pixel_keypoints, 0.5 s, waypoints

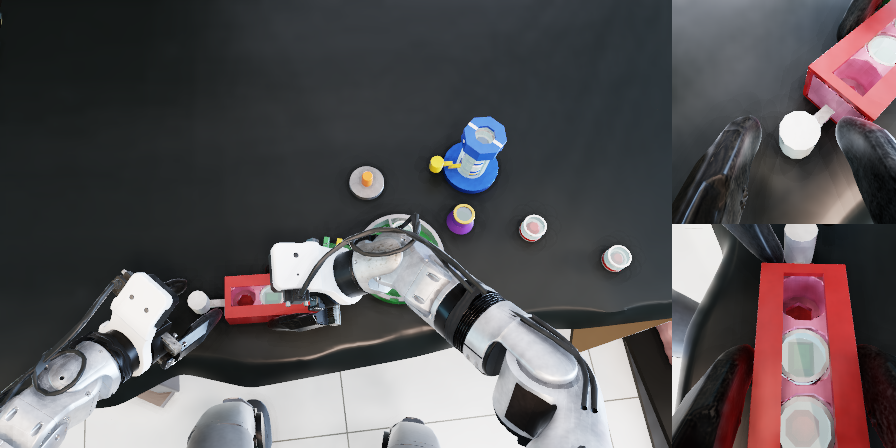R -69 83 713, -77 28 57, -7 -93 36, 49. L -162 89 704, 51 -37 77, 77 59 -24, 40. Camera 723, 0 -35 -94

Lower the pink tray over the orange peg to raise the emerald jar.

R523567498442618510442585489 L281698513369622517356607504
